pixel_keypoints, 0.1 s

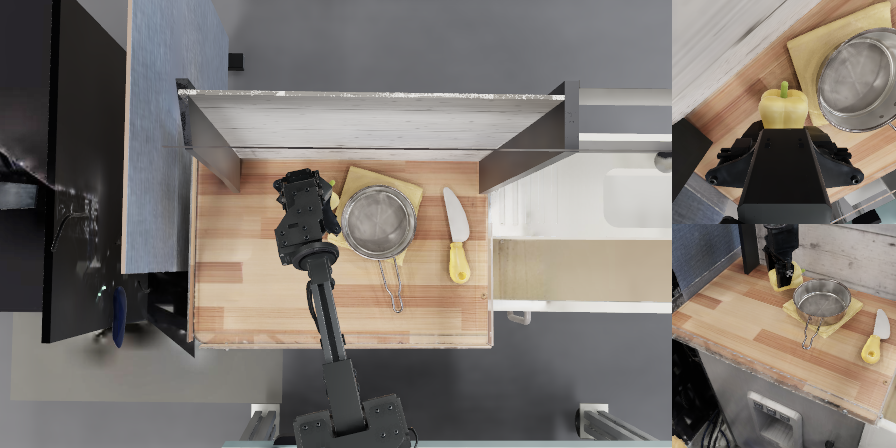R -36 -15 1007, 1 9 100, 79 61 -6, 38. Camera 1051, 0 -5 -100

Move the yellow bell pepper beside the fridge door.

R470468486467471487479486490
